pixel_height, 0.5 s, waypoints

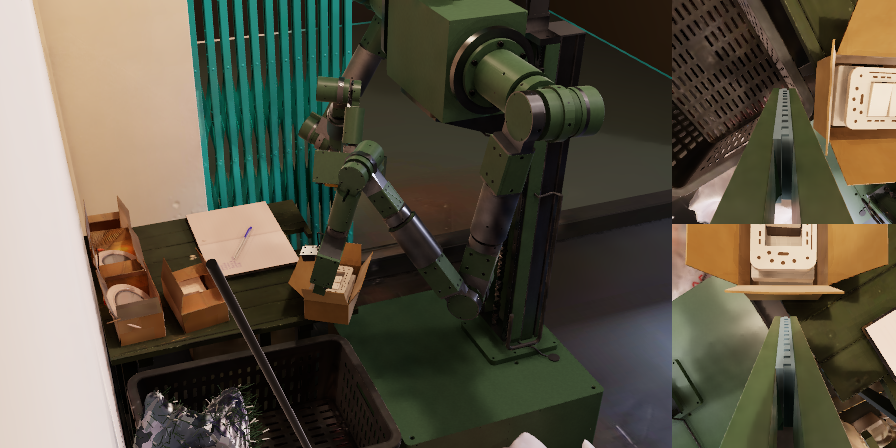R 20 1004 1672, -9 91 -41, -98 0 21, 0. L -31 1000 1413, -22 96 17, 20 -13 97, 0. Base. Camera 1128, 0 52 86, 100 0 0

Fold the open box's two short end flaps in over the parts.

R342241092500501499500 L324292090511502498500
